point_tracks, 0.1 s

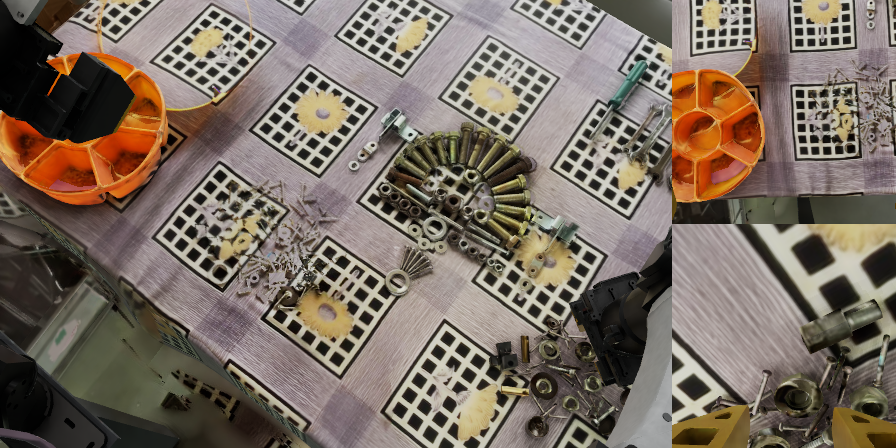R 290 132 712, 1 35 94, 29 90 -34, 34. L -216 -128 523, 29 -2 96, 78 59 -22, 94. Camera 749, 0 -37 -93
0: (644.7, 320.0, 0.600)
1: (587.0, 320.1, 0.721)
2: (607.4, 366.2, 0.703)
10: (-57.0, 25.4, 0.408)
11: (120.7, 104.8, 0.510)
12: (25.0, 30.4, 0.535)

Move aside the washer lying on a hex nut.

0: (640.9, 322.8, 0.608)
1: (583.1, 324.5, 0.729)
2: (603.4, 370.0, 0.710)
10: (-57.1, 25.3, 0.408)
11: (120.7, 104.7, 0.510)
12: (24.9, 30.3, 0.535)
